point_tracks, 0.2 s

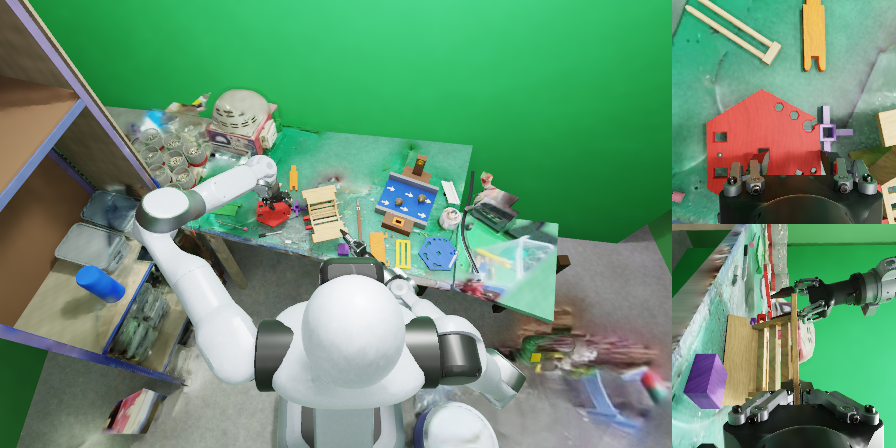R 20 26 1296, -63 -69 37, 0 -48 -88, 6. L -198 -59 1384, 11 32 94, 99 -12 -7, 58. Camera 1247, 1 -48 -88
0: (364.3, 256.5, 1.252)
1: (341.6, 233.3, 1.308)
2: (341.7, 229.9, 1.285)
10: (274.0, 195.1, 1.271)
11: (292.8, 206.7, 1.381)
12: (272.3, 209.2, 1.387)

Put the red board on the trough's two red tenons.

0: (364.3, 256.5, 1.252)
1: (341.6, 232.9, 1.305)
2: (341.7, 230.3, 1.288)
10: (273.3, 195.0, 1.267)
11: (291.1, 206.5, 1.377)
12: (274.2, 208.9, 1.383)
